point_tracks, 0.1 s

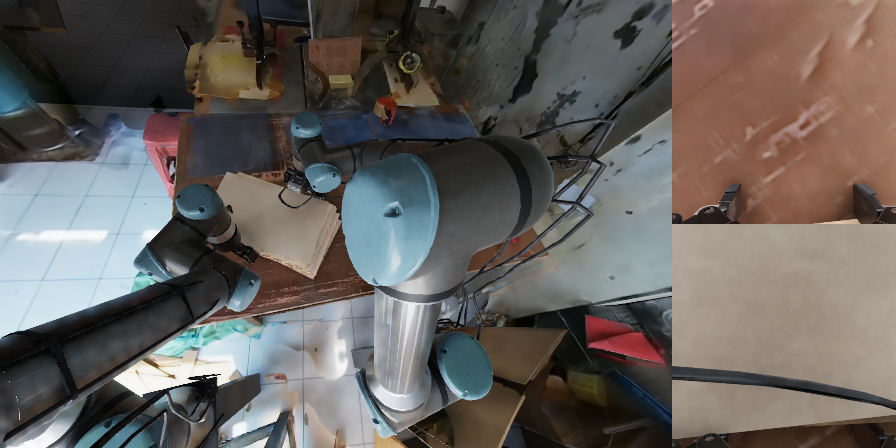R -104 -94 886, -11 47 88, -92 -38 9, 87. L -298 91 771, -10 44 89, -90 -42 11, 88. Camera 757, 10 -45 -89
0: (306.4, 174.8, 0.781)
1: (320.2, 202.7, 0.881)
2: (292.1, 191.1, 0.891)
10: (226.1, 238.5, 0.664)
11: (222.1, 246.3, 0.776)
12: (252.7, 261.7, 0.765)

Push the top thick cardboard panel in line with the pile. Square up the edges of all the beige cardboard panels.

0: (309.6, 177.7, 0.777)
1: (322.7, 206.0, 0.876)
2: (295.2, 193.0, 0.888)
10: (226.6, 235.2, 0.666)
11: (223.0, 242.9, 0.779)
12: (252.8, 259.3, 0.766)
